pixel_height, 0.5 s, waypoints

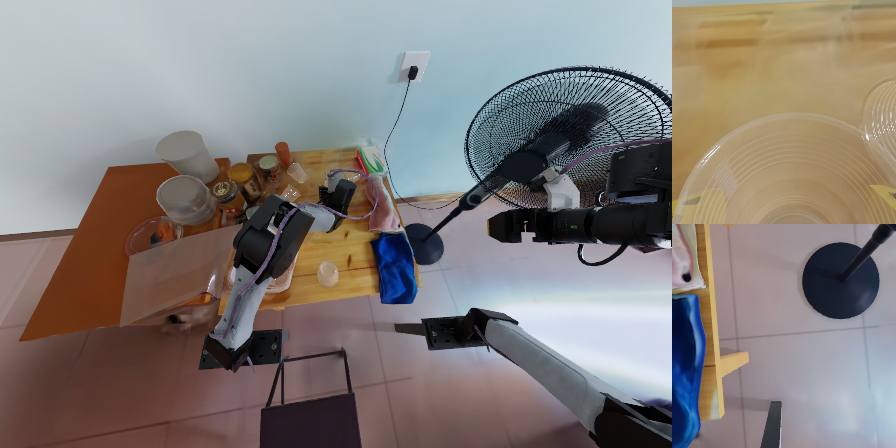R 406 359 190, -2 89 45, 100 -1 7, 94. L 6 599 479, -11 40 91, 99 1 12, 56. Camera 638, 3 89 46, 100 -3 0

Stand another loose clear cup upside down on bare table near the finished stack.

R514226280500500500501 L331190101451505480496
